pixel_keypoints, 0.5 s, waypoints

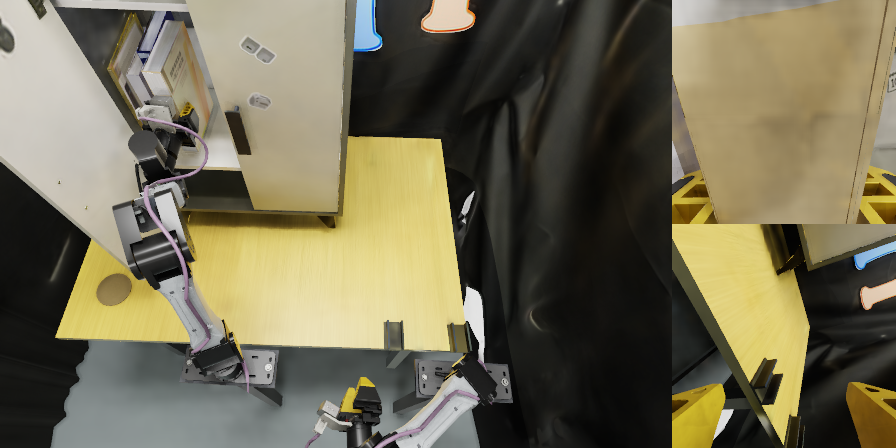R 51 393 969, -1 -77 64, 31 -61 -73, 78. L -370 -276 950, 10 -92 38, 99 9 -4, 41. Camera 1160, 2 -47 -88

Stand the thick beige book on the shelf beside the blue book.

R523827500513754503528733497 L327395501340330502331330499
